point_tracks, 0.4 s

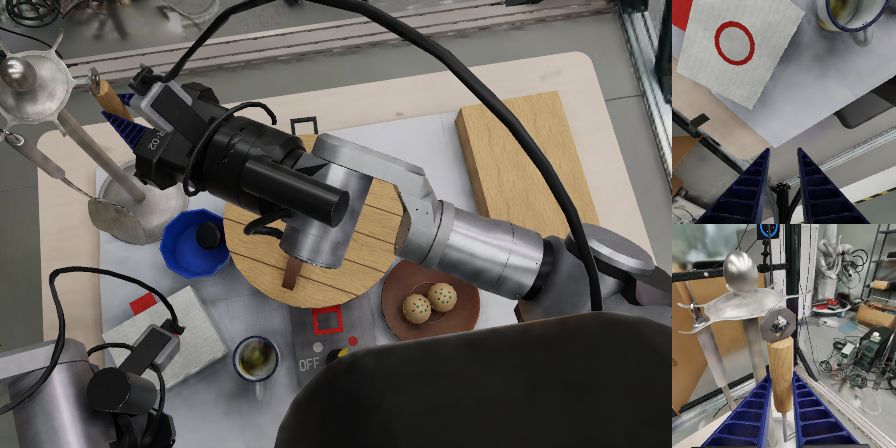R -249 -132 676, -88 -39 27, 45 -86 25, 21. L -245 256 765, -2 30 95, 89 43 -12, 30. Camera 967, 0 -27 -96
0: (202.4, 144.9, 0.644)
1: (104.9, 122.1, 0.671)
2: (124.8, 92.6, 0.681)
10: (112.6, 425.6, 0.651)
11: (160.9, 433.2, 0.762)
12: (127.8, 414.9, 0.768)

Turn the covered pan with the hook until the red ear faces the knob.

0: (196.1, 147.4, 0.649)
1: (104.5, 117.1, 0.678)
2: (114.1, 102.8, 0.683)
10: (112.4, 425.5, 0.651)
11: (160.9, 433.3, 0.762)
12: (127.4, 414.7, 0.769)
